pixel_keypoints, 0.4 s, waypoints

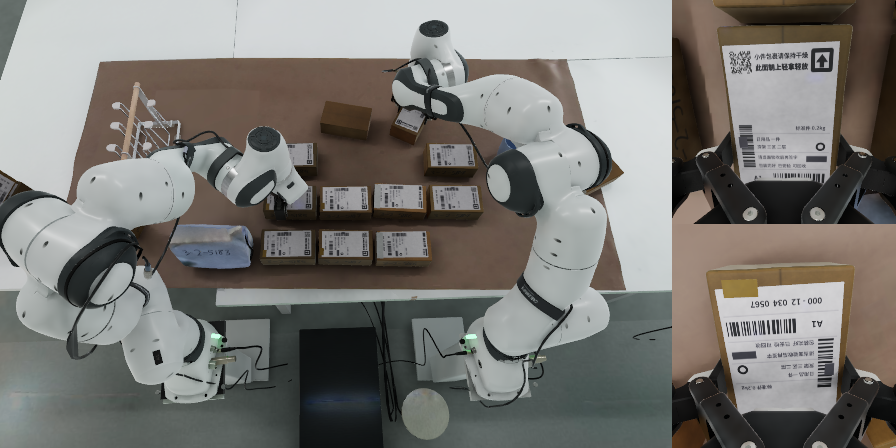R 238 -333 1313, 2 37 93, 87 45 -19, 85. L -148 -65 1217, 0 34 94, -2 94 -34, 88. Camera 1135, -1 -37 -93

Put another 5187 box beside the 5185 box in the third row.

R580290458563326457583335466 L440418425445479430447420435
